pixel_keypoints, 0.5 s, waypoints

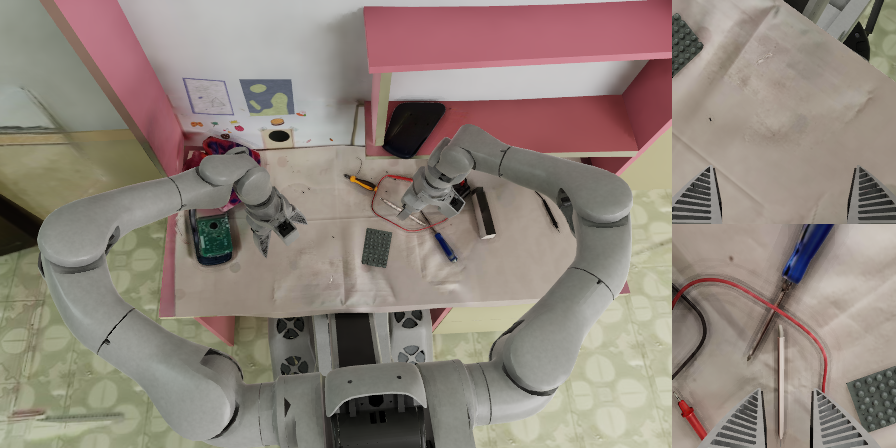R 192 -38 1346, -16 28 95, -57 76 -32, 43. L -132 34 1242, 12 39 91, -76 63 -16, 119. Camera 1258, -2 -40 -92

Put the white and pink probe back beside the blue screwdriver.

R585457474578464477564493475 L437492500
